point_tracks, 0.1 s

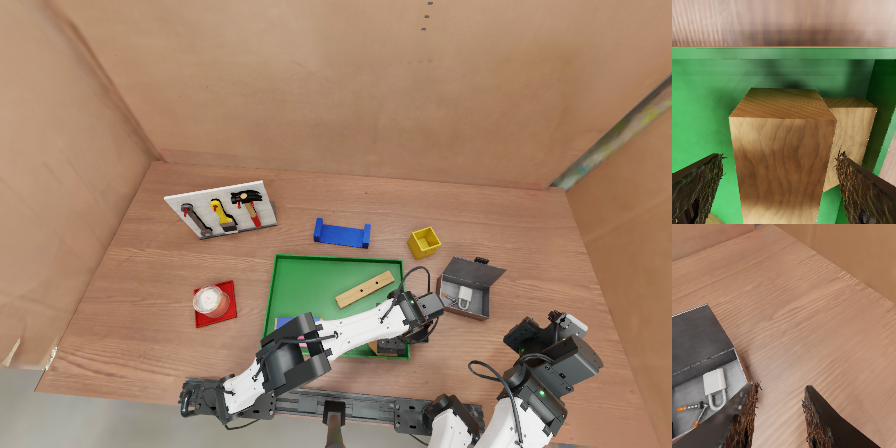R 459 240 660, 53 -22 82, 74 60 -31, 28. L 136 299 790, -2 48 87, -8 87 -48, 76. Camera 881, 1 -48 -87
0: (536.2, 358.9, 0.561)
1: (524.1, 320.0, 0.667)
2: (543.8, 334.7, 0.652)
10: (393.1, 324.0, 0.685)
11: (384.9, 350.4, 0.767)
12: (384.8, 313.9, 0.813)

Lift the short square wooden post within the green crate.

0: (539.0, 359.4, 0.553)
1: (528.6, 319.6, 0.656)
2: (549.1, 335.4, 0.640)
10: (391.7, 324.3, 0.691)
11: (383.3, 350.1, 0.774)
12: (383.1, 313.4, 0.820)
